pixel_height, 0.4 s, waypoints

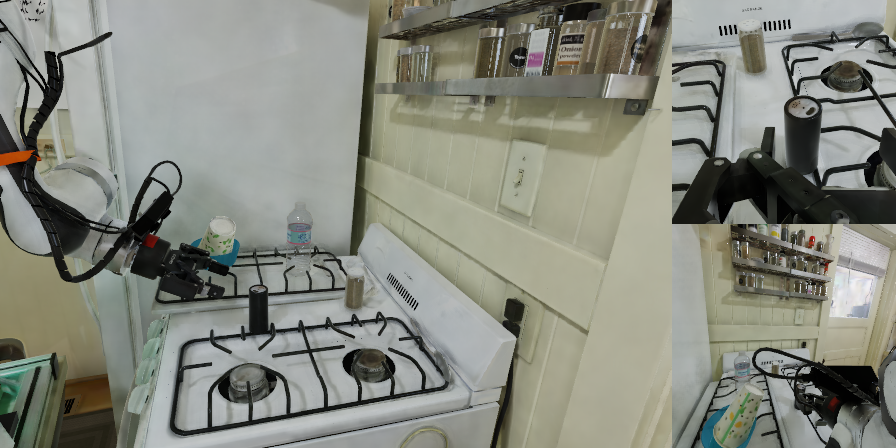R -193 354 676, 91 39 16, 15 6 -99, 77. Camera 470, 2 32 95, 100 -6 0

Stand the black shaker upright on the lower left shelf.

R224286103495490496501
